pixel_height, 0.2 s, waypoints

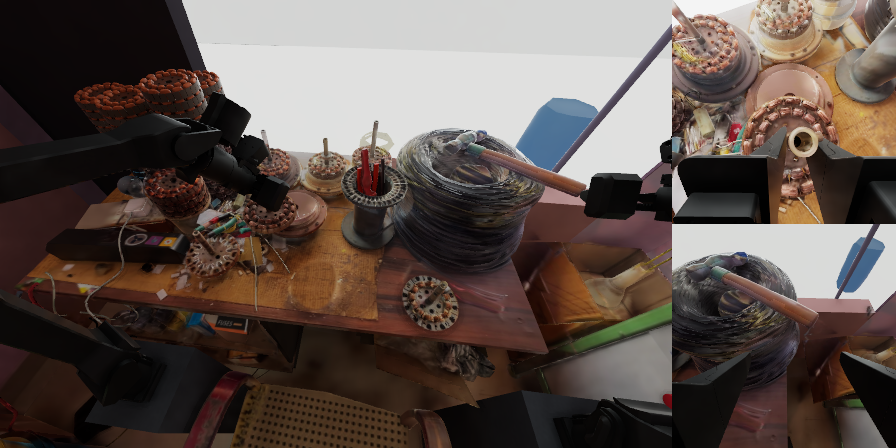R 458 281 295, 11 64 76, 99 -3 -12, 83. L -164 390 427, 29 83 47, 85 1 -53, 12. Camera 569, 0 76 65, 100 0 0

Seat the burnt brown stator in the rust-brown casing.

R616197288500500500501 L279181180501500500488
